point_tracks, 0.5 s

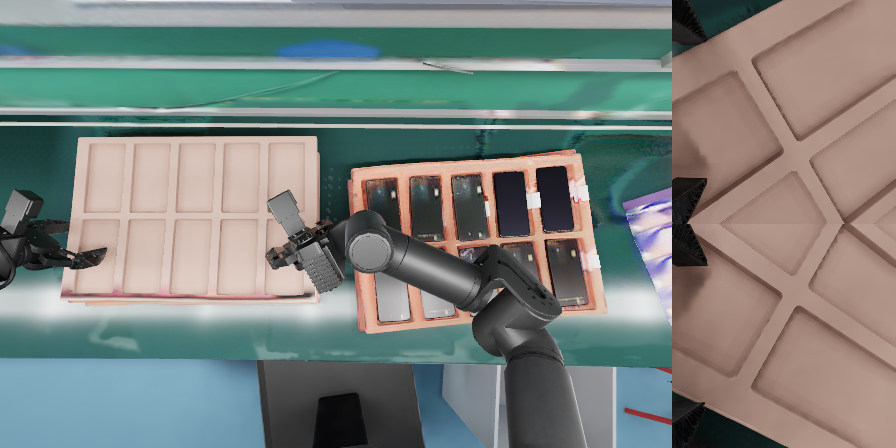R -88 30 852, -27 -12 96, 85 -50 18, 108. L -557 33 850, 27 -11 96, 84 50 -18, 108. Camera 930, 0 -14 -99
0: (308.0, 246.1, 0.737)
1: (273.4, 251.3, 0.841)
2: (321.4, 223.2, 0.863)
10: (40.3, 247.4, 0.735)
11: (114.8, 252.7, 0.839)
12: (74.4, 224.3, 0.862)

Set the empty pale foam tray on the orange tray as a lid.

0: (303.8, 246.6, 0.718)
1: (267.3, 252.7, 0.818)
2: (316.1, 223.2, 0.844)
10: (41.0, 244.1, 0.721)
11: (117.5, 250.4, 0.821)
12: (78.2, 220.4, 0.847)
